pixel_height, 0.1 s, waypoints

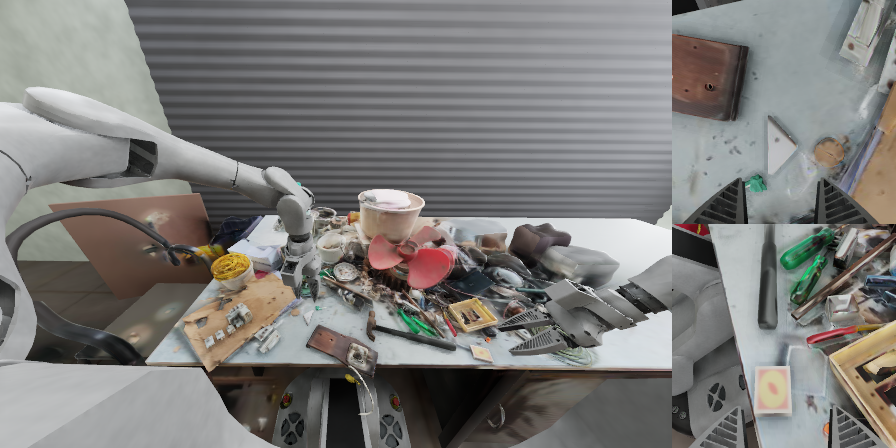R 483 514 315, -55 82 17, 29 0 96, 56. L -94 504 449, 1 100 6, -98 0 22, 48. Base. Camera 598, 0 46 89, 100 -1 0

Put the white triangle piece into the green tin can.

R510339084500500500500 L305303074500500500501 B499500500
